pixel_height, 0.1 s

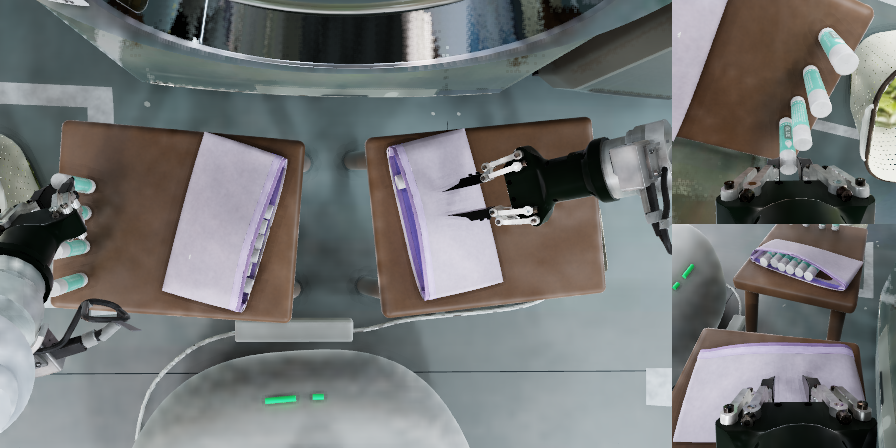R 195 668 8, -68 71 -18, -25 0 97, 30. L -279 635 27, -12 86 50, -96 2 -26, 18. Camera 956, 6 100 -3, 100 -6 0

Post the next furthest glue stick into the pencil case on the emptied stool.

R454202288500500500499 L058181360496490489482
